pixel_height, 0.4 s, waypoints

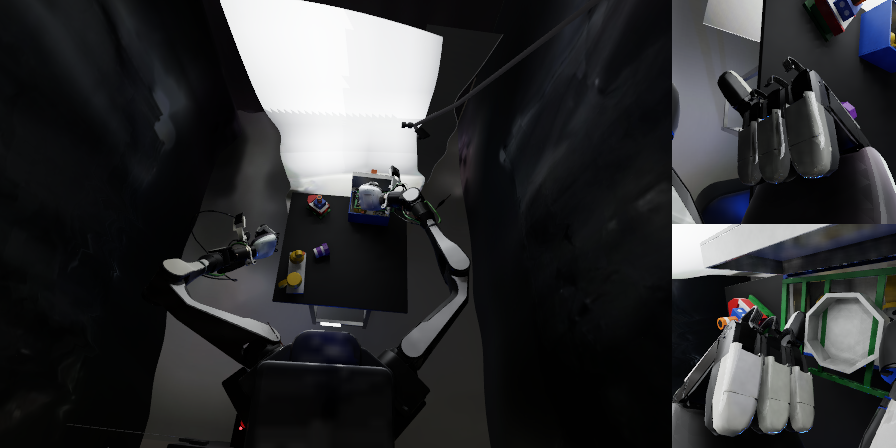R 154 1144 792, 10 96 26, 98 -5 -18, 58, tips 39 114 69, 42 30 76, 23 74 5, 38 72 -9, 49 71 -26. L -300 1168 639, -39 79 47, 92 31 24, 30, tips 34 -100 74, 34 -44 76, 17 -76 7, 31 -76 -4, 42 -80 -24. Camera 1272, 0 86 51, 100 0 0

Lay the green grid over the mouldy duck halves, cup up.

R371198110498493497455t500500500i500500500 L255234105500499500506t500501500i500500500
